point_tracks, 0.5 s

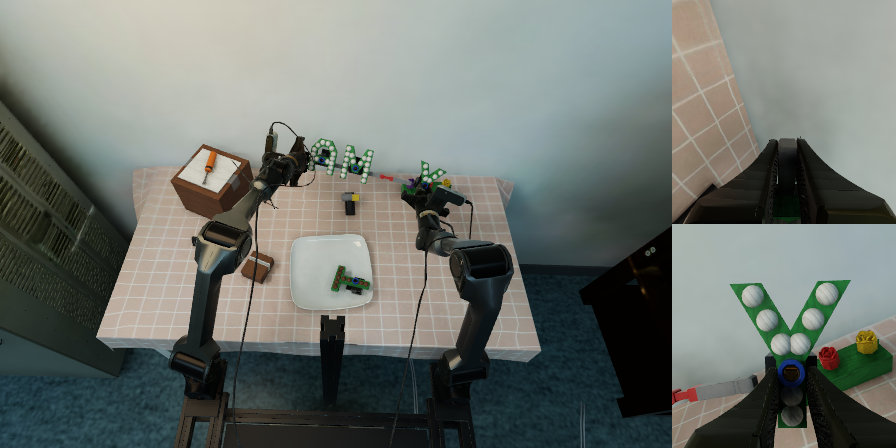R 256 -103 1108, 9 -66 75, 91 35 20, 20. L -97 -204 1162, 24 -30 92, 19 -92 -34, 12. Camera 1019, 2 -54 -84
0: (427.2, 215.3, 1.018)
1: (417.4, 186.5, 1.103)
2: (429.2, 191.6, 1.112)
10: (291.0, 163.5, 1.051)
11: (305.5, 152.7, 1.157)
12: (303.8, 162.8, 1.168)

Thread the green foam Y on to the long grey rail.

0: (426.0, 217.4, 1.021)
1: (416.1, 189.0, 1.108)
2: (427.5, 193.8, 1.116)
10: (290.9, 163.6, 1.051)
11: (305.1, 154.6, 1.159)
12: (304.1, 161.0, 1.166)
